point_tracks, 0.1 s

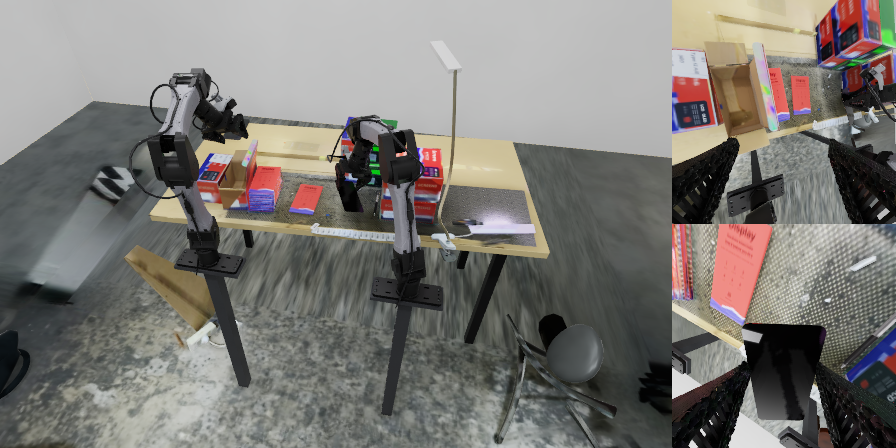R 41 -128 1447, -28 72 64, 93 4 37, 69. L -327 -277 1340, 43 41 80, 89 -8 -44, 94. Camera 976, 0 -75 -66
0: (358.8, 158.6, 1.371)
1: (335.9, 186.0, 1.431)
2: (359.5, 187.9, 1.463)
10: (208.4, 114.3, 1.244)
11: (248.0, 134.5, 1.315)
12: (220.1, 140.5, 1.365)

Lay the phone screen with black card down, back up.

0: (361.6, 148.7, 1.342)
1: (333.0, 171.5, 1.397)
2: (352.6, 177.3, 1.435)
10: (215.4, 116.3, 1.260)
11: (257.7, 131.8, 1.309)
12: (234.4, 143.1, 1.376)
